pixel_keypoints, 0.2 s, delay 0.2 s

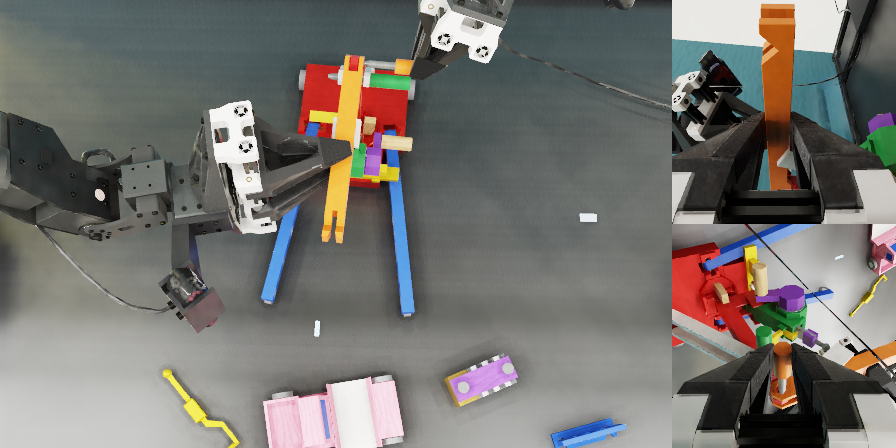R 76 -137 655, -30 66 69, -7 70 -71, 10. L 1 -53 630, 99 -16 4, 2 38 93, 14. Camera 780, -1 -27 -96

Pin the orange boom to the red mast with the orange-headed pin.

R643107505584256499583275510 L357437500502412490501395510
